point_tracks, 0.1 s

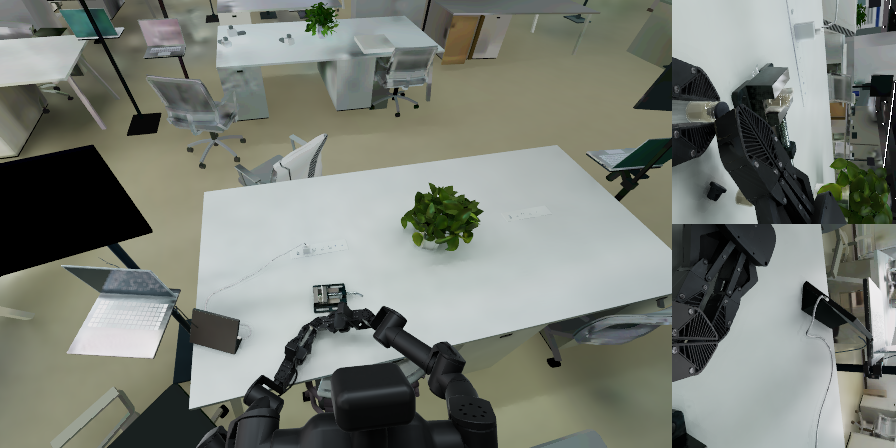R -92 414 1291, -91 22 36, 7 -77 64, 3. L -104 441 1312, 39 -54 74, 91 32 -25, 21. Camera 1301, 2 -65 -76
0: (340.0, 319.9, 1.248)
1: (313.6, 325.8, 1.284)
2: (314.2, 320.4, 1.299)
10: (297.8, 351.6, 1.223)
11: (315.8, 329.6, 1.307)
12: (307.2, 325.7, 1.317)

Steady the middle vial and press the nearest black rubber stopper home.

0: (340.5, 319.7, 1.242)
1: (314.1, 325.6, 1.279)
2: (314.8, 320.4, 1.294)
10: (298.4, 351.8, 1.222)
11: (314.4, 328.8, 1.309)
12: (310.2, 326.9, 1.314)
